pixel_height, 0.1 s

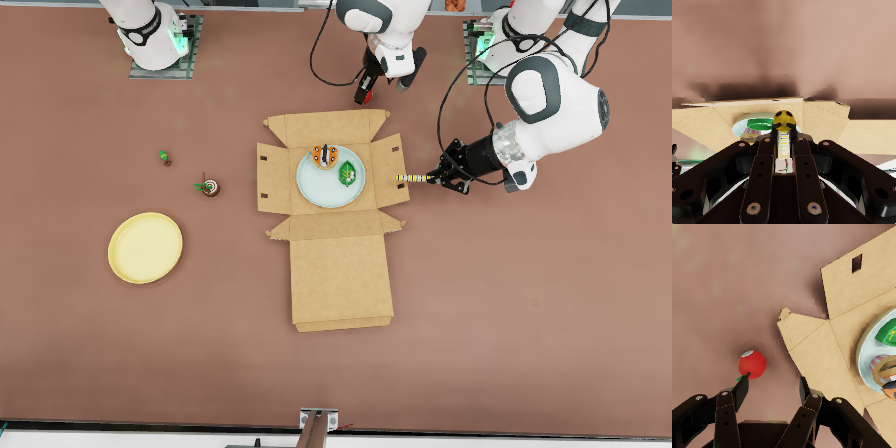R 73 842 657, -21 98 5, -43 -4 -90, 67. L 229 805 385, -60 80 2, -3 1 -100, 13. Camera 927, 0 95 32, 100 0 0

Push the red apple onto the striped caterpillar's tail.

R368087082504488502501 L433177123500500500487
